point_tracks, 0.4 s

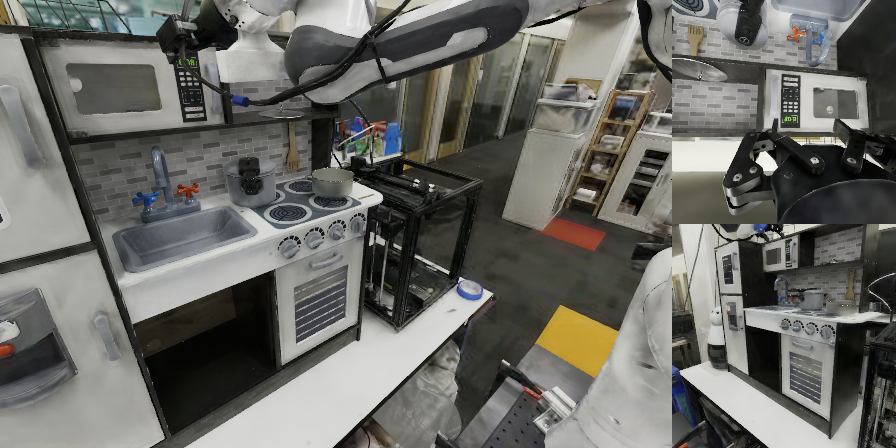R -241 -285 565, -68 8 73, -67 33 -67, 87. Camera 356, 3 -89 -46
0: (226.5, 21.7, 0.478)
1: (223.9, 58.8, 0.601)
2: (164.2, 58.1, 0.529)

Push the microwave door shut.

0: (230.2, 22.8, 0.468)
1: (228.0, 60.3, 0.592)
2: (166.9, 59.3, 0.521)
